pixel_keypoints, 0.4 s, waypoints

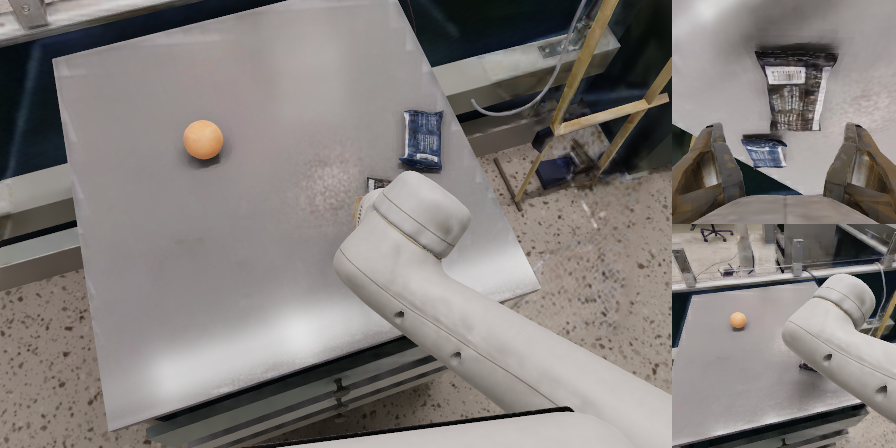R 81 -14 748, 8 -11 99, -99 -14 7, 92. Camera 740, -1 -40 -91

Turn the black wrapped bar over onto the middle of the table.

R549512534587505529510490528
